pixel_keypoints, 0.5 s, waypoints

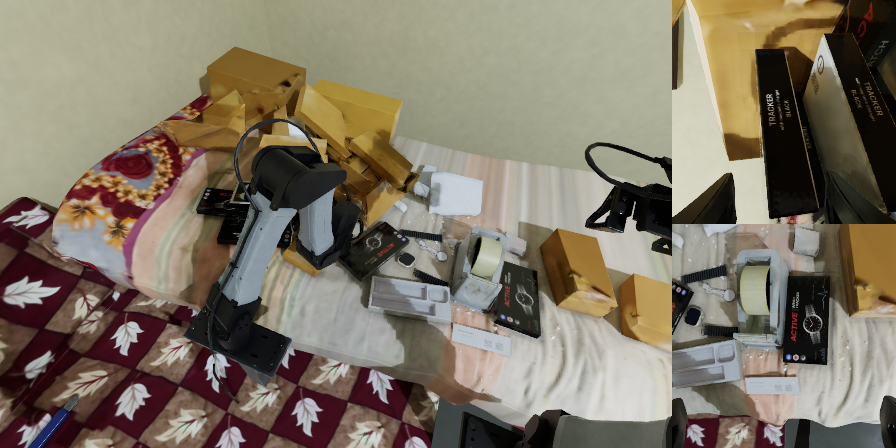R 441 13 471, 1 21 98, 93 36 -9, 98. L -67 -58 861, -40 -59 70, 4 75 66, 47. Camera 755, 1 -64 -77

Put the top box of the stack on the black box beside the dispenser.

R835470615718475556765516607 L496496497478462476477452510
